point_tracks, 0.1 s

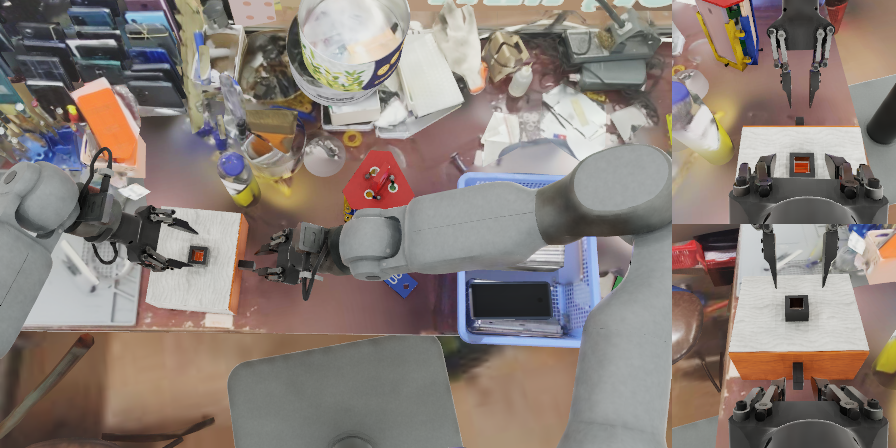R -139 69 1156, -63 14 76, 8 -96 25, 31. L -248 42 1108, 57 26 78, -10 96 -25, 57. Camera 1228, 0 -25 -97
0: (297.7, 255.3, 1.065)
1: (256.4, 276.7, 1.149)
2: (259.5, 248.7, 1.162)
10: (133.2, 231.2, 1.015)
11: (187.2, 271.0, 1.098)
12: (194.0, 227.0, 1.118)

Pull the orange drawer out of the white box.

0: (295.6, 256.2, 1.079)
1: (254.8, 277.6, 1.164)
2: (258.1, 249.1, 1.177)
10: (135.8, 234.4, 1.027)
11: (189.0, 273.1, 1.111)
12: (195.6, 230.1, 1.130)
